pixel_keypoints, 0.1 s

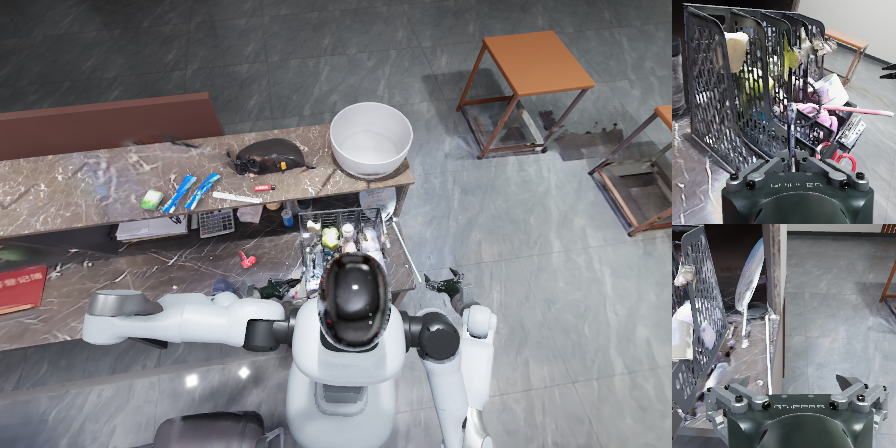R 394 182 1301, -17 -42 89, 98 -20 10, 102. L -143 216 1272, 73 -20 66, 65 51 -56, 8. Camera 1382, 0 -48 -88

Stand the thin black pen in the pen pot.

L438602496469591487467587481
